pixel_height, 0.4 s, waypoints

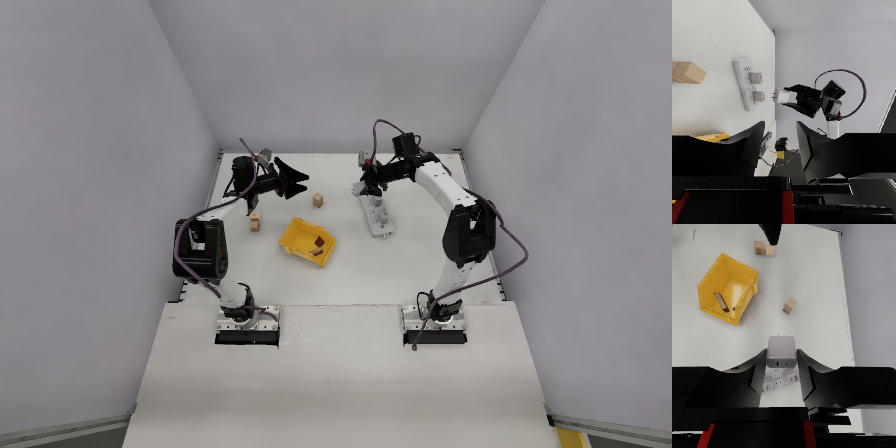R 96 766 585, -84 53 12, 2 -19 98, 48. L -110 733 577, 83 21 51, 23 -97 4, 54. Camera 974, 0 87 49, 100 0 0

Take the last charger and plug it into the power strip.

R366192182496494454456 L302183235499500501501
